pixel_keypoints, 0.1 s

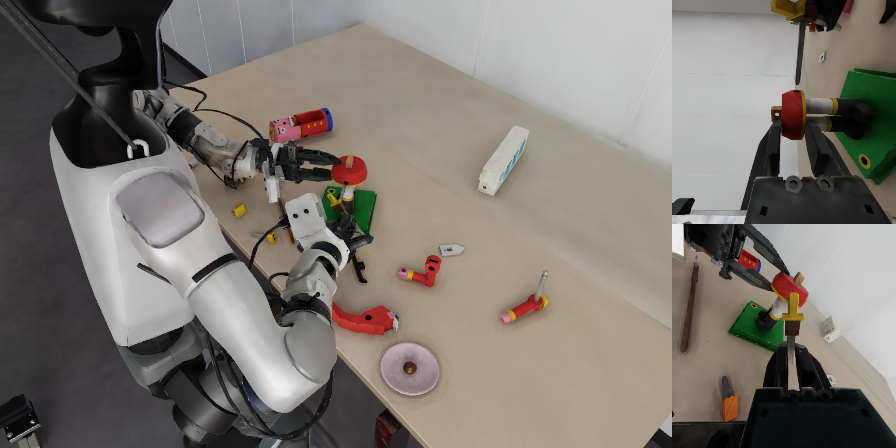R 20 -5 814, 32 -46 83, 80 -33 -50, 8. L -2 -97 872, 98 13 -14, 0 74 68, 24. Camera 624, 0 -73 -69

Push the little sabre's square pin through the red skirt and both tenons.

R487551502507497499517491504 L432406500499429496499404504
